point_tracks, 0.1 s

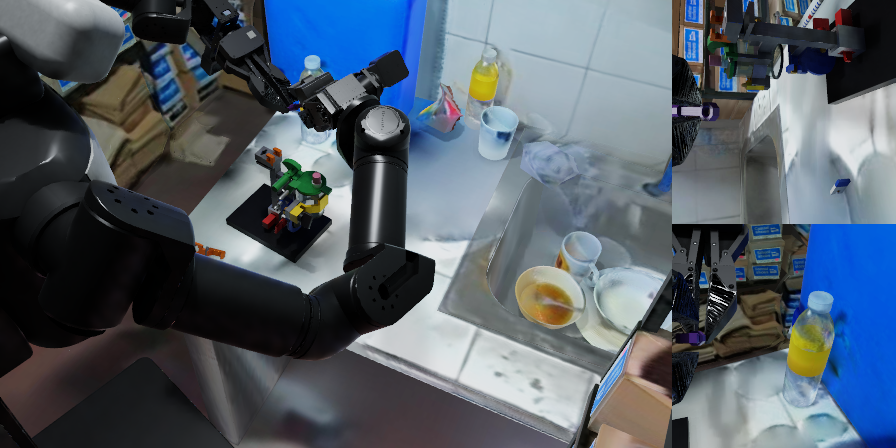R -67 -211 1282, -33 -11 94, 46 85 26, 21. L -91 -217 1321, 63 77 -8, 71 -53 46, 6. Camera 1068, 0 -65 -76
0: (319.2, 102.9, 1.170)
1: (293.2, 95.7, 1.277)
2: (304.0, 116.2, 1.288)
10: (245.8, 57.0, 1.331)
11: (291.6, 102.8, 1.327)
12: (281.0, 109.3, 1.315)

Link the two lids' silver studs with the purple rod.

0: (319.2, 102.9, 1.173)
1: (296.1, 100.9, 1.283)
2: (301.3, 110.9, 1.289)
10: (245.8, 57.1, 1.331)
11: (290.4, 103.6, 1.326)
12: (282.3, 108.6, 1.317)
